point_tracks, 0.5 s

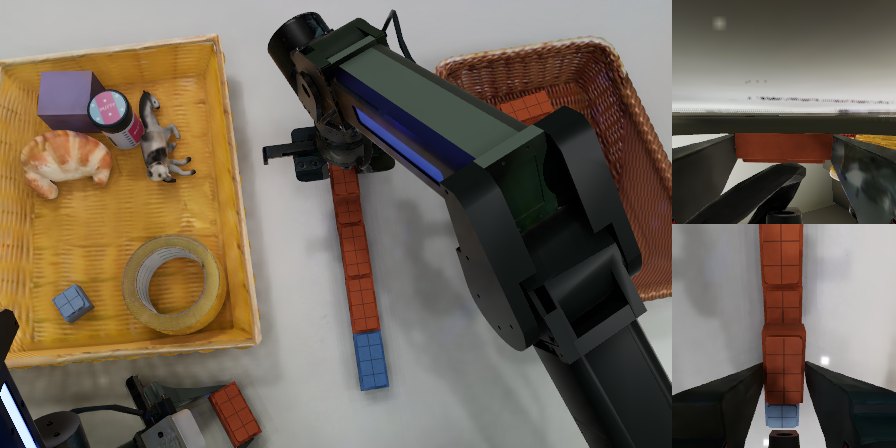R 9 -62 796, 1 26 96, -99 13 -3, 31. L -117 213 753, 80 -34 50, -50 -84 23, 63. Camera 802, 0 -26 -97
0: (343.9, 130.2, 0.680)
1: (365.1, 168.0, 0.796)
2: (321.7, 173.5, 0.795)
10: (126.8, 473.5, 0.693)
11: (212.9, 383.6, 0.763)
12: (247.5, 451.3, 0.744)

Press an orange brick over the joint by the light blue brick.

0: (343.1, 125.6, 0.681)
1: (351.1, 165.7, 0.798)
2: (334.2, 167.9, 0.797)
10: (127.9, 475.0, 0.693)
11: (209.4, 378.7, 0.767)
12: (251.2, 458.1, 0.744)
